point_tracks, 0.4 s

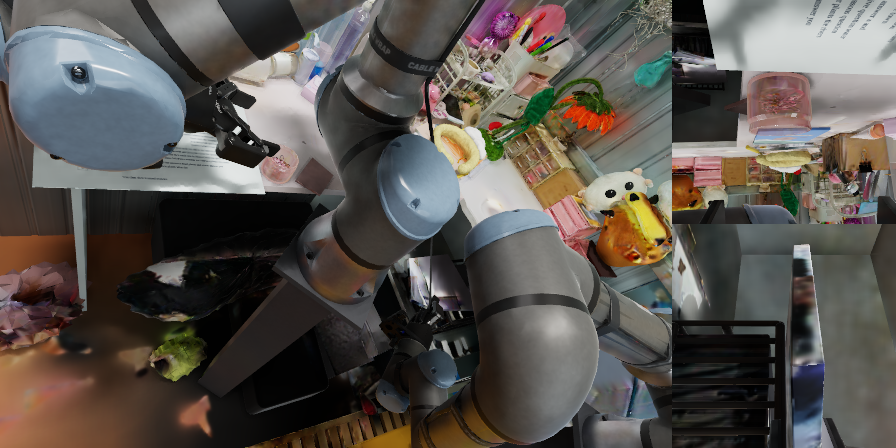R 269 219 1015, 47 -53 71, 47 -53 -71, 27. L -105 -141 528, 52 3 85, -44 -85 29, 88. Camera 833, 47 -53 -71
0: (418.5, 334.0, 0.931)
1: (426.6, 305.4, 1.032)
2: (437.5, 299.1, 0.999)
10: (193.1, 101.4, 0.426)
11: (250.4, 99.6, 0.544)
12: (278.4, 156.7, 0.512)

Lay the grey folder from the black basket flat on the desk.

0: (420.0, 332.9, 0.928)
1: (431.1, 302.5, 1.020)
2: (435.8, 299.8, 1.005)
